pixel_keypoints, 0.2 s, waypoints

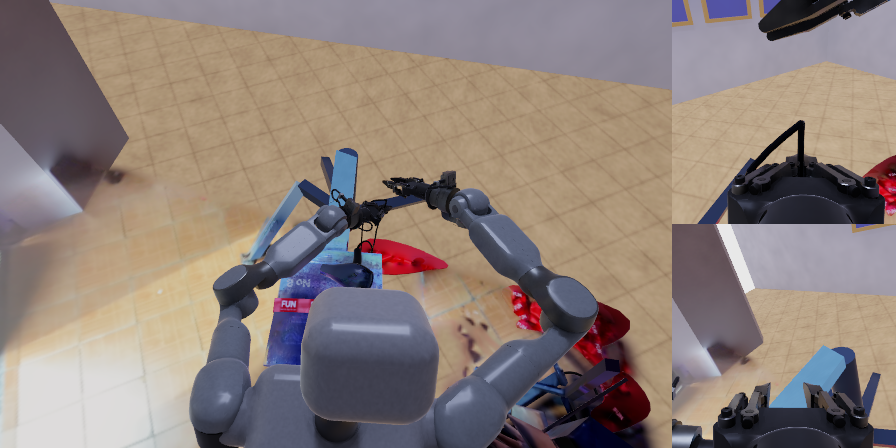R 173 -141 1290, -63 -30 71, 77 -29 56, 40. L 192 -57 1400, 73 -21 65, 59 67 -45, 5. Camera 1193, 0 -56 -83

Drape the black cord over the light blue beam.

R610471441571464452587452451 L531485500555477502553473498
